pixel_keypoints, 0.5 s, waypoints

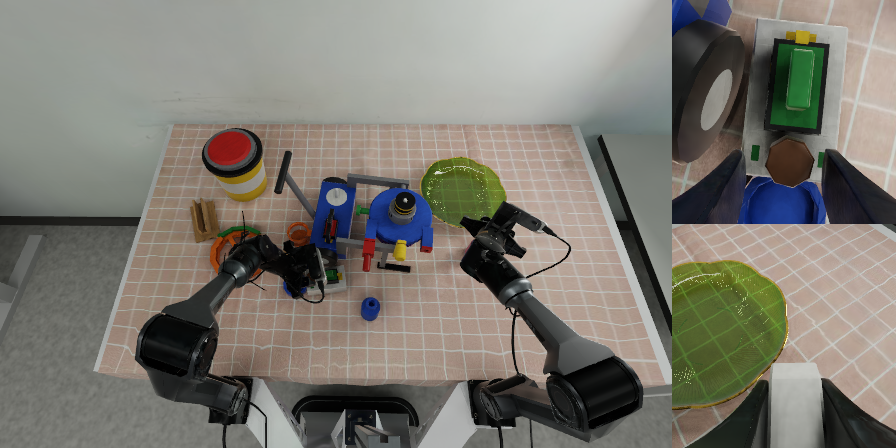R 375 8 855, 48 -24 84, 80 52 -31, 25. L -72 132 930, 41 35 84, 21 86 -46, 41. Camera 947, -2 -47 -88

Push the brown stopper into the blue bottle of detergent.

R645535539648511530655517539 L449561507475594509472565505
